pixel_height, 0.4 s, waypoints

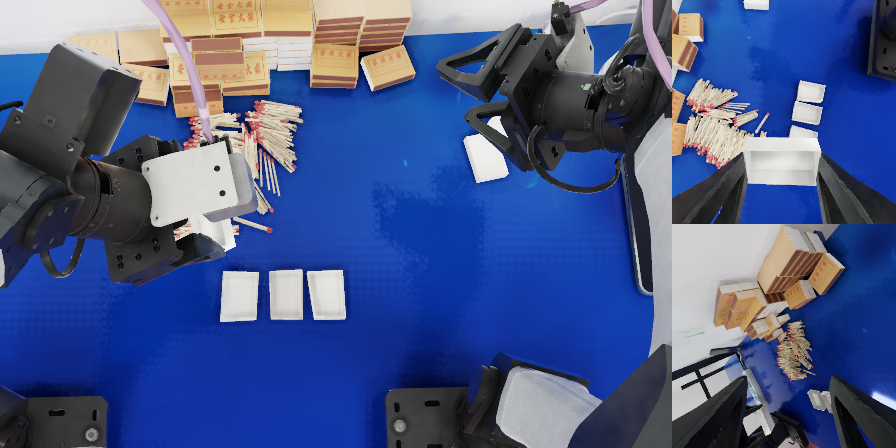R 183 677 292, -63 68 38, 55 74 -39, 59. L -43 706 174, 61 79 7, 23 -9 -97, 49. Camera 852, 10 97 24, 99 -10 0

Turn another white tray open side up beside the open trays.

R532106111475518436501 L186276072503517566495
